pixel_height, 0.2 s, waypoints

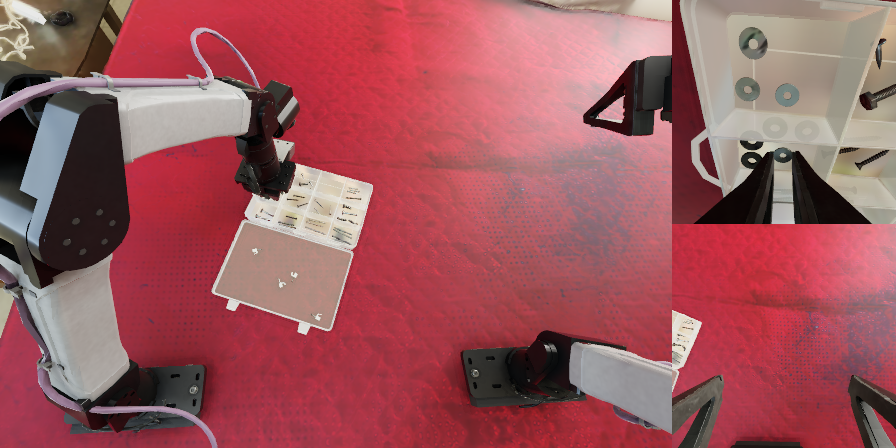R 351 243 247, -3 88 48, 100 -1 7, 90. L -122 543 302, -1 100 -2, 98 0 -21, 12. Camera 562, 2 92 40, 100 -2 0

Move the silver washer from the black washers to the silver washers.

L270181065502499499496
